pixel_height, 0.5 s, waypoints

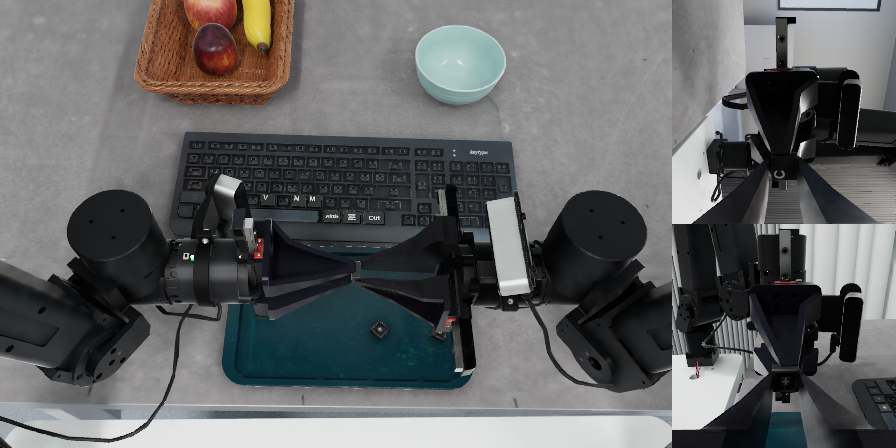R 29 468 208, -100 1 0, 0 2 100, 15. L 4 465 208, 100 1 0, 1 -100 1, 14. Camera 623, 0 87 48, 100 0 0

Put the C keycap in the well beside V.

R369276152498500499515 L341272160501500499493
